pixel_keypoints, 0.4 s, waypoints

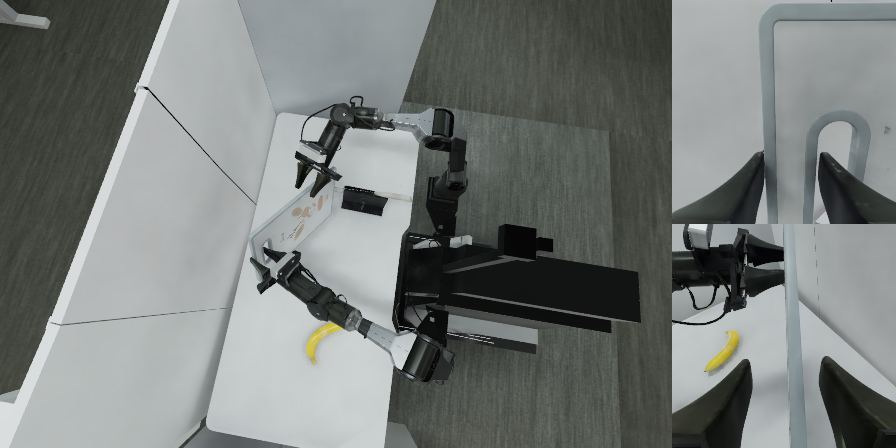R -85 -98 868, -46 87 19, -80 -50 33, 45. L -208 88 847, -80 -51 32, 59 -58 56, 39. Camera 1142, 0 -23 -97

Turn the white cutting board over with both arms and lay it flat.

R480408502473475513453456516 L458585500427545488422551513
